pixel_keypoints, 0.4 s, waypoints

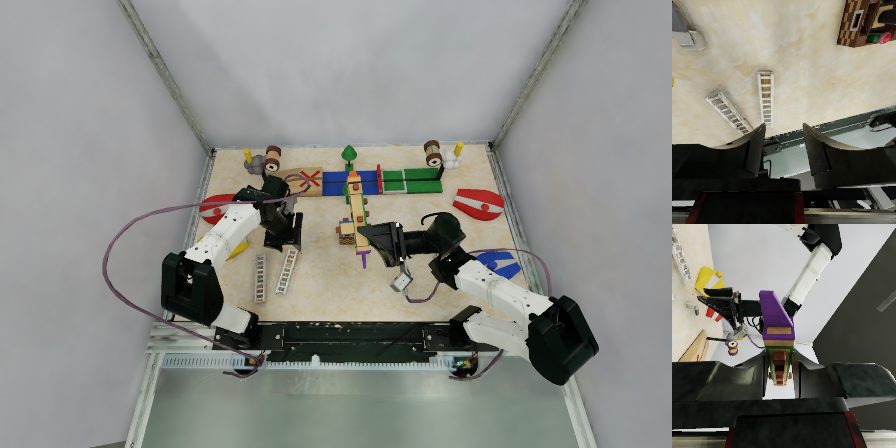R 62 23 748, -99 9 -8, 6 -23 -97, 31. L -138 72 939, 28 37 89, 96 -4 -28, 58. Camera 972, -4 -49 -87

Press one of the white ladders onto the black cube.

R574507500525515480526513521 L444519554461547553441542539
